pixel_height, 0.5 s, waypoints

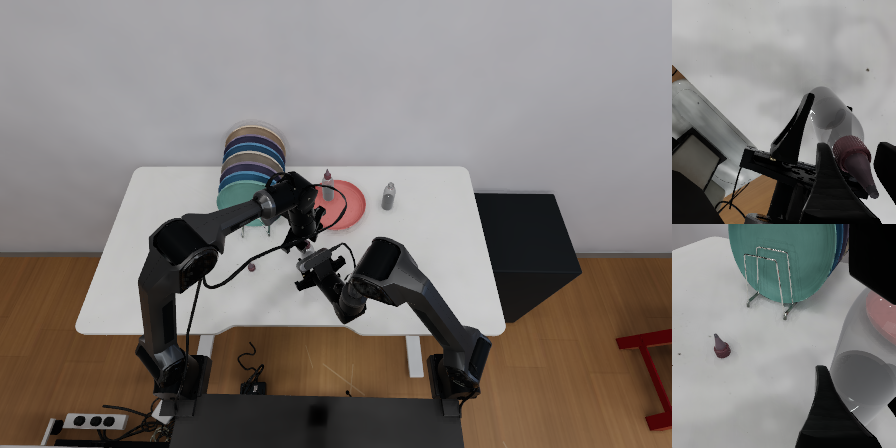R -81 909 448, -50 41 77, 84 0 55, 38. L -82 821 450, 1 100 -2, 61 1 79, 34. Camera 1011, -1 85 53, 100 1 0

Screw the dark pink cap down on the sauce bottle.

R309259103500500500462 L306244188500500500476
